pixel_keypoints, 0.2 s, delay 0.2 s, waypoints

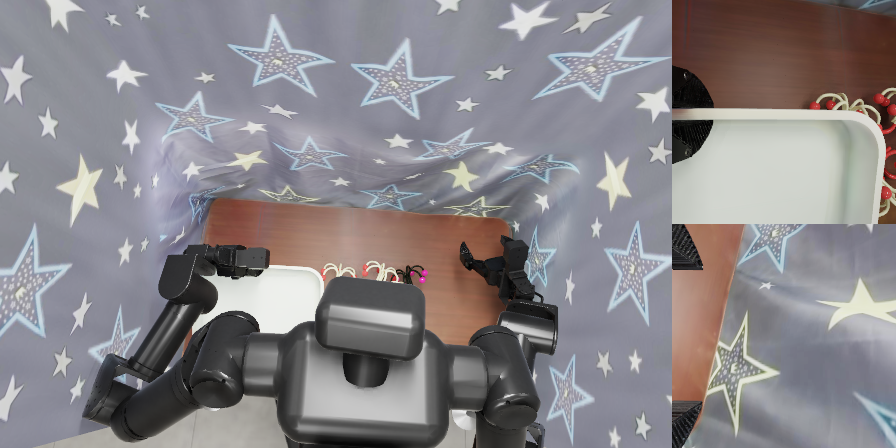R 409 43 1245, -14 -58 80, 99 -16 6, 105. L -219 120 1233, 34 20 92, -3 98 -20, 7. Camera 1396, 1 -31 -95

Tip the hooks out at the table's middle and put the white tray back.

L392572545415590538416581538
